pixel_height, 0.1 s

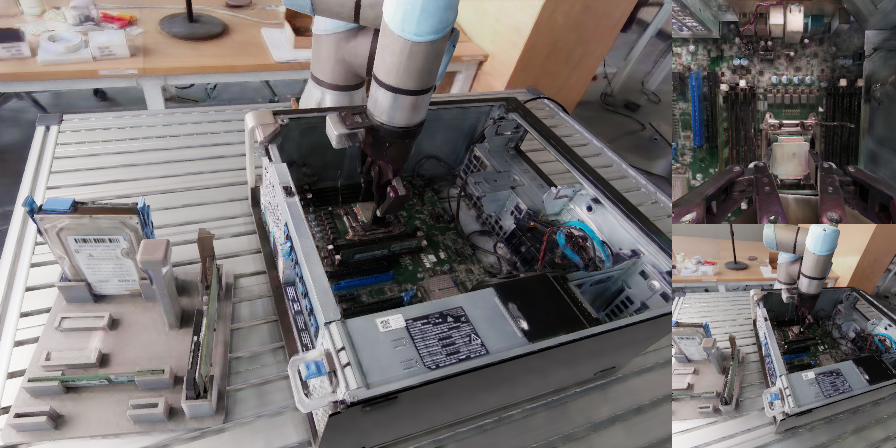R 112 436 463, 0 100 1, -31 -1 95, 42. Camera 492, 9 72 69, 99 -12 0

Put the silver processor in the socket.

R372209053500500500489
